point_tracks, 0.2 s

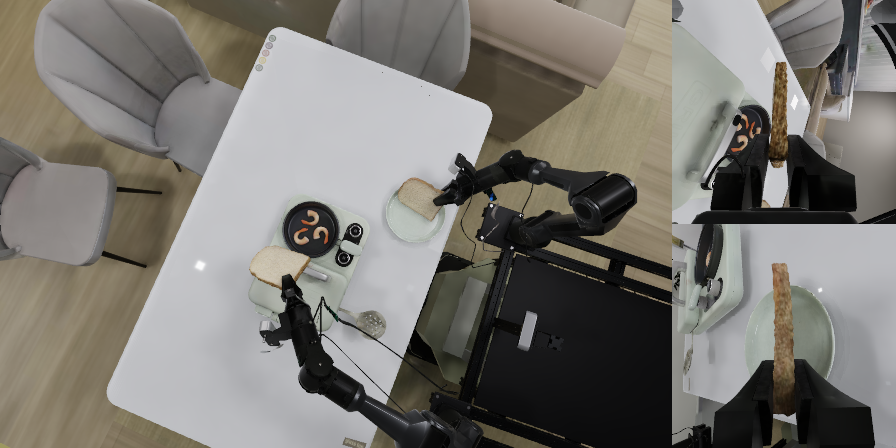R 300 -73 1084, -71 35 61, 38 -54 75, 12. L -111 140 876, -33 -70 63, -11 -64 -76, 14. Camera 1137, 0 -12 -99
0: (478.3, 181.7, 1.010)
1: (438.3, 201.5, 1.072)
2: (440.1, 196.2, 1.095)
10: (302.7, 328.8, 0.800)
11: (287.4, 280.0, 0.863)
12: (290.3, 287.4, 0.889)

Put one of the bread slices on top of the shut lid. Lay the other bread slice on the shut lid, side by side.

0: (478.3, 181.6, 1.010)
1: (438.3, 201.3, 1.072)
2: (440.1, 196.3, 1.095)
10: (292.5, 340.7, 0.795)
11: (280.8, 289.6, 0.858)
12: (284.4, 296.1, 0.883)
